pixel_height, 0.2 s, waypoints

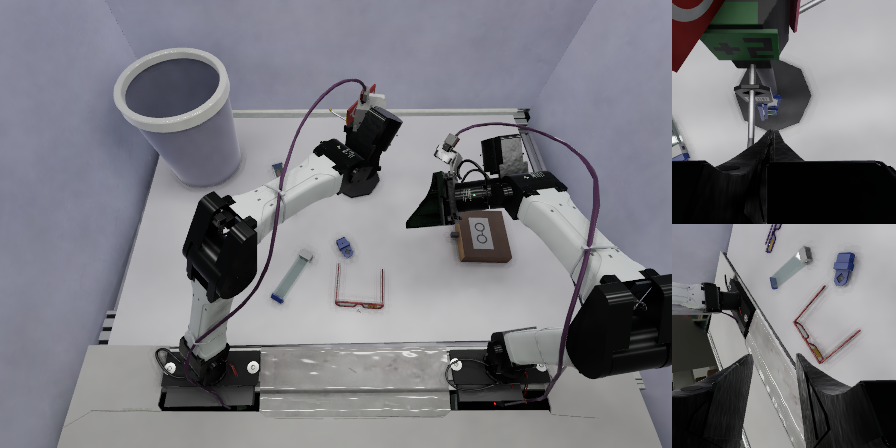R 157 639 367, -89 43 14, 45 79 42, 35. L 59 654 553, 8 54 84, 99 2 -11, 0. Camera 851, 0 87 49, 100 0 0

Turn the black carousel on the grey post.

R413221211501500500501 L363151202502502498500
